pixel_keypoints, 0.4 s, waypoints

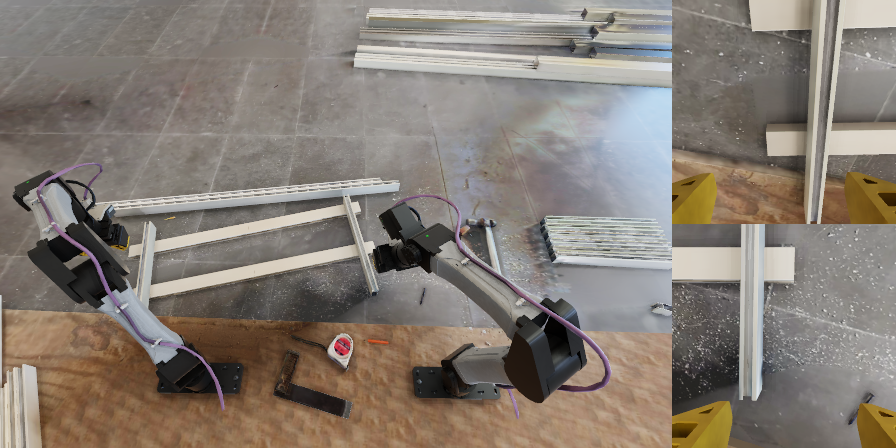R 147 87 862, -8 18 98, 97 -20 12, 59. L -609 66 903, 3 57 82, 98 -19 10, 62. Camera 910, -2 -57 -82

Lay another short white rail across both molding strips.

R572544498541555498574546499 L246498500288532500261541500
